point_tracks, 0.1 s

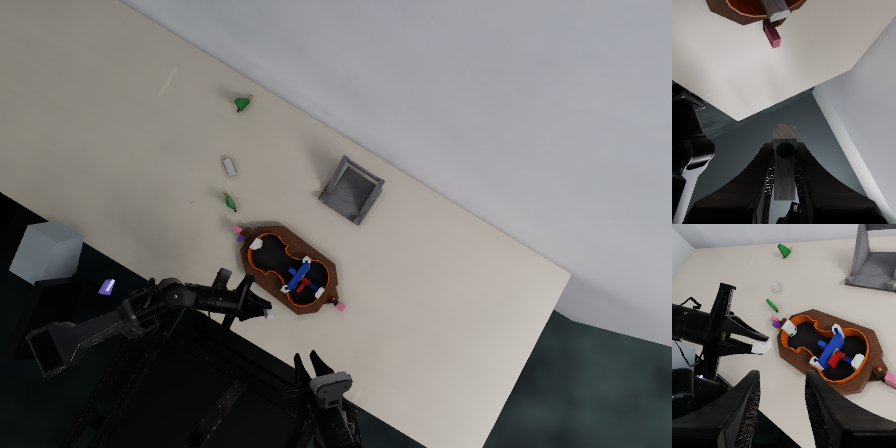R -66 300 946, -38 -68 63, 87 -2 50, 33. L -178 207 1053, 83 25 49, 45 -81 -36, 15. Camera 1314, -1 -8 -100
0: (325.7, 410.4, 0.870)
1: (295.3, 361.1, 0.933)
2: (316.7, 356.8, 0.959)
10: (217.2, 300.1, 0.994)
11: (267.0, 302.4, 1.047)
12: (261.4, 313.0, 1.060)

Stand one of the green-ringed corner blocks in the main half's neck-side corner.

0: (322.8, 409.8, 0.871)
1: (291.9, 362.3, 0.938)
2: (313.7, 355.2, 0.956)
10: (217.7, 300.0, 0.994)
11: (266.4, 304.7, 1.049)
12: (263.3, 310.8, 1.056)
